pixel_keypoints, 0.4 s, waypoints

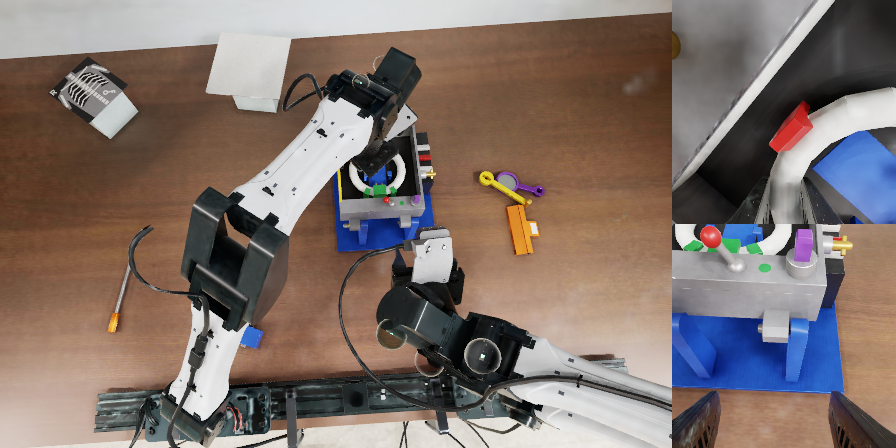R 127 48 689, -7 -59 81, 100 -9 2, 50. L 45 -126 761, 1 6 100, 66 74 -6, 15. Camera 791, -1 -31 -95

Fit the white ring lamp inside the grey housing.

R597628500558548500598542500 L529368505536415503514377505
